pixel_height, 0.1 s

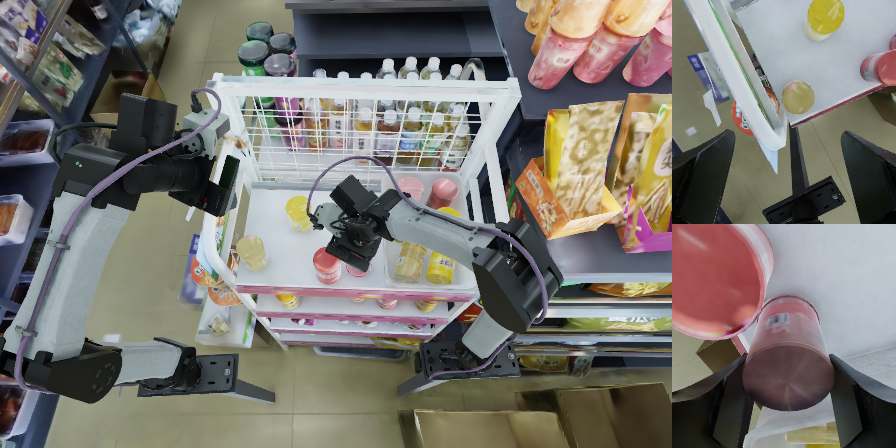R 44 821 344, -30 95 11, 38 1 92, 61. L -236 581 372, 28 79 54, 88 0 -47, 86. Camera 896, -1 89 46, 100 1 0

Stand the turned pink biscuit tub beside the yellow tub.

R360253080500501500492 L213191315500500500501
